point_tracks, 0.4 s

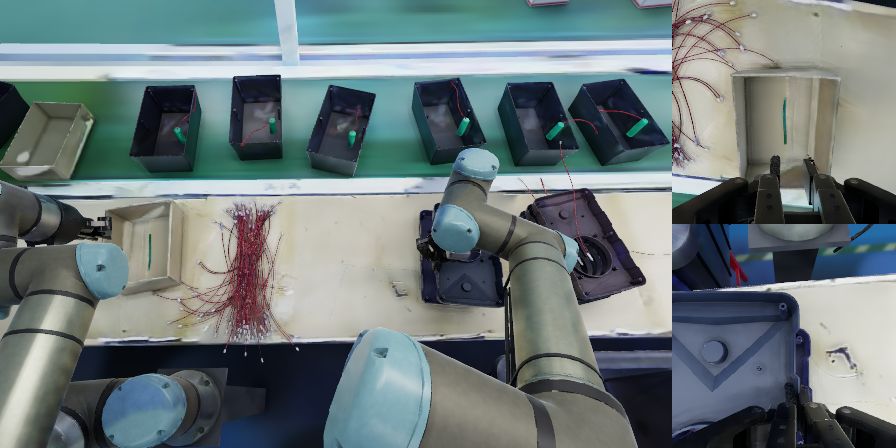R 244 100 876, -4 67 74, -100 -7 2, 4. L -497 21 755, -6 18 98, -99 14 -9, 22. Camera 929, 2 -43 -90
0: (449.4, 232.9, 0.787)
1: (441.1, 265.3, 0.876)
2: (431.2, 264.5, 0.877)
10: (59.8, 224.0, 0.637)
11: (88.9, 235.6, 0.753)
12: (109.9, 232.8, 0.757)

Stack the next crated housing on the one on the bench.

0: (435.6, 231.1, 0.811)
1: (428.2, 262.6, 0.900)
2: (420.0, 262.0, 0.901)
10: (59.9, 224.0, 0.637)
11: (89.1, 235.6, 0.753)
12: (109.8, 232.9, 0.757)
